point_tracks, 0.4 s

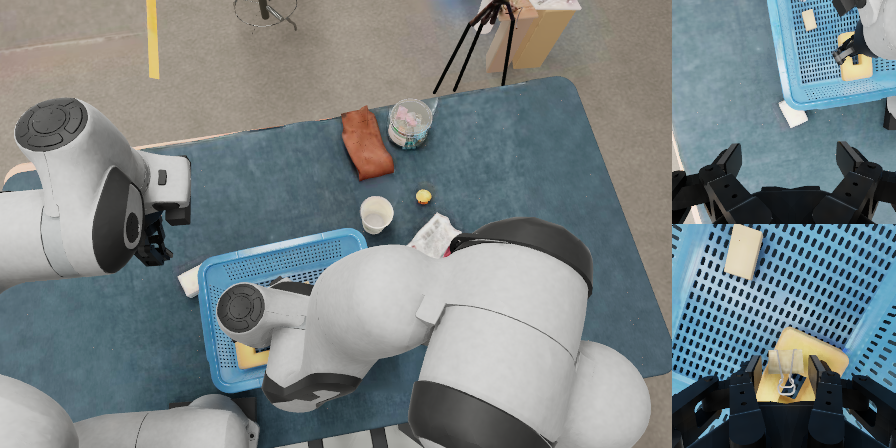R -132 219 993, 0 31 95, 62 75 -25, 42. L -273 6 782, 1 32 95, 8 94 -32, 85. Camera 1058, 0 -31 -95
0: (262.6, 324.7, 0.879)
1: (262.4, 319.3, 1.001)
2: (280.3, 343.8, 0.985)
10: (136.7, 200.6, 0.669)
11: (165.5, 259.3, 0.766)
12: (167.4, 197.5, 0.799)

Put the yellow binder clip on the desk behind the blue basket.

0: (263.9, 320.9, 0.857)
1: (269.7, 324.1, 0.974)
2: (275.6, 332.3, 0.969)
